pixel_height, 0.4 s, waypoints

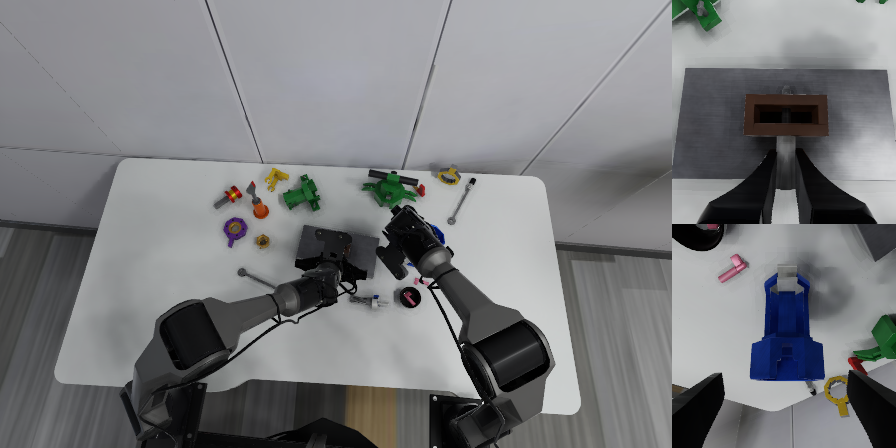R 196 827 303, 36 90 26, -60 1 80, 96. L -8 913 278, 11 87 49, 98 -1 -19, 14. Camera 958, -1 92 38, 100 1 0

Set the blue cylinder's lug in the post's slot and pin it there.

R425239131500500500499 L333266044500500501486
